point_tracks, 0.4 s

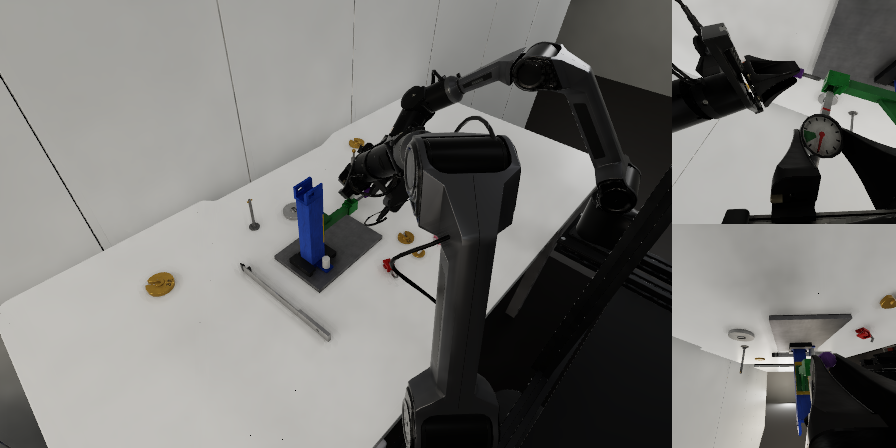R 79 -83 946, -48 87 10, 75 46 -48, 14. L 35 -107 848, -34 0 94, -62 75 -23, 48. Camera 686, 0 -72 -69
0: (395.4, 142.3, 0.934)
1: (364.4, 185.4, 0.954)
2: (376.0, 191.6, 0.938)
10: (378.3, 164.4, 0.735)
11: (342.8, 184.5, 0.840)
12: (362.7, 160.9, 0.856)

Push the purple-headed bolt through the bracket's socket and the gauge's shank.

0: (395.5, 143.2, 0.935)
1: (366.7, 187.4, 0.951)
2: (373.5, 191.0, 0.942)
10: (378.3, 167.5, 0.739)
11: (349.2, 179.5, 0.849)
12: (356.1, 171.3, 0.854)
